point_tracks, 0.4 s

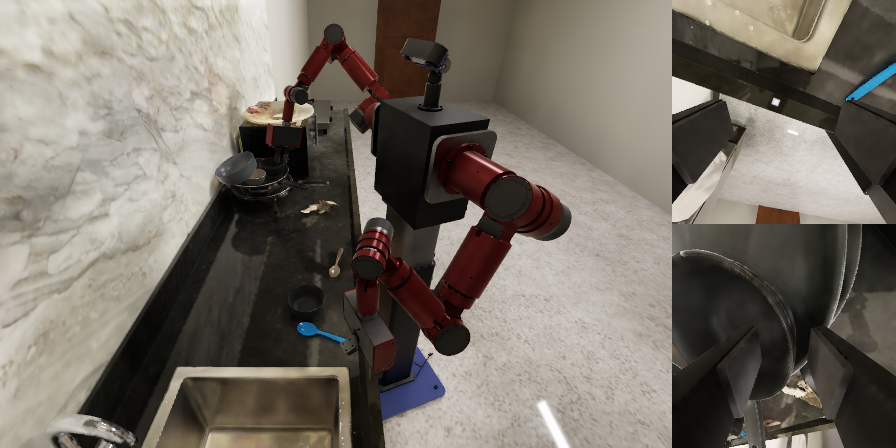R -237 -280 1418, -21 89 40, 74 -13 66, 34. L 67 294 723, 4 82 58, -37 -53 77, 78. Camera 730, 0 -83 -56
0: (285.3, 131.7, 1.370)
1: (276.0, 159.5, 1.400)
2: (286.5, 159.5, 1.436)
10: (367.1, 322.1, 0.653)
11: (357.1, 339.3, 0.760)
12: (376.6, 376.5, 0.685)

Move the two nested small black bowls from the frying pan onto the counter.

0: (285.6, 132.9, 1.373)
1: (279.8, 160.6, 1.415)
2: (283.7, 160.6, 1.428)
